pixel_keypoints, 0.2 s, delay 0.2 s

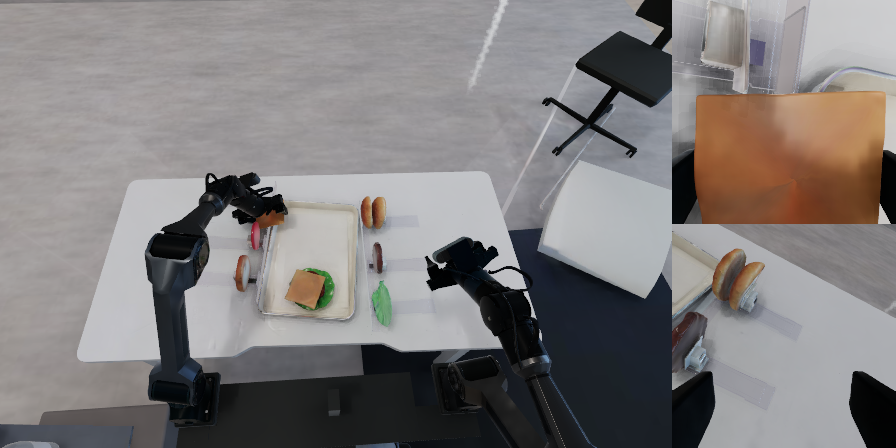R 243 64 819, -19 -37 91, 88 -48 -1, 73. L -197 -28 1101, 33 27 90, 93 -27 -26, 93. Camera 959, 1 -53 -85

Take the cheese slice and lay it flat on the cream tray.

R638584500592557500627529500 L413465497449477500422490495
